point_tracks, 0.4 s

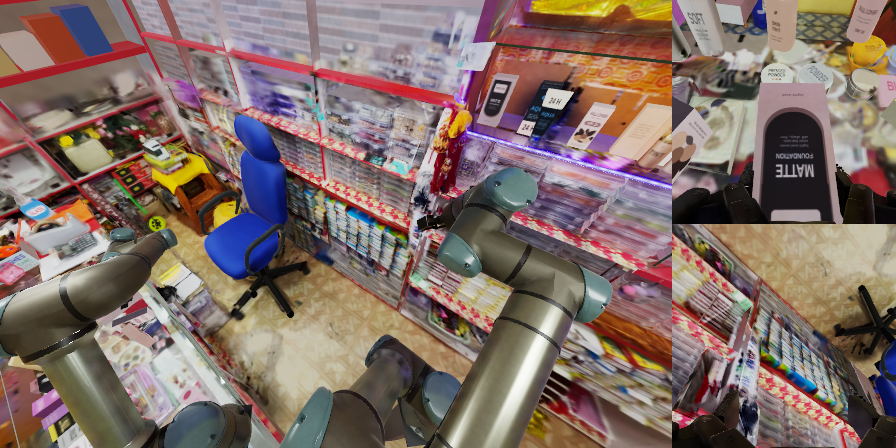R 291 7 726, -2 21 98, -100 9 -4, 87. L -885 320 1040, -30 91 30, -82 -40 41, 61. Camera 980, -3 -67 -74
0: (457.8, 216.4, 0.608)
1: (455.8, 224.9, 0.728)
2: (419.1, 228.3, 0.724)
10: (121.8, 277.3, 1.004)
11: (116.0, 296.8, 1.056)
12: (125.3, 307.2, 1.023)

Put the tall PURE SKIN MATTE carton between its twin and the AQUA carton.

10: (119.2, 275.5, 0.993)
11: (113.5, 295.4, 1.046)
12: (122.8, 305.7, 1.013)
